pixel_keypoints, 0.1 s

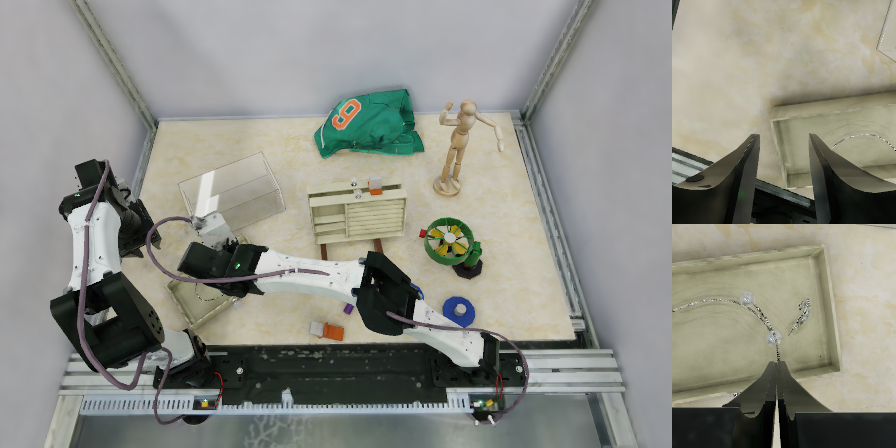R -231 95 938, -29 -21 93, 87 -47 16, 1. L -429 52 926, -14 23 96, 86 -45 24, 35. Camera 952, -3 -50 -87

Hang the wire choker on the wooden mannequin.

R425542434416510439424507438 L295518500325525501300543499
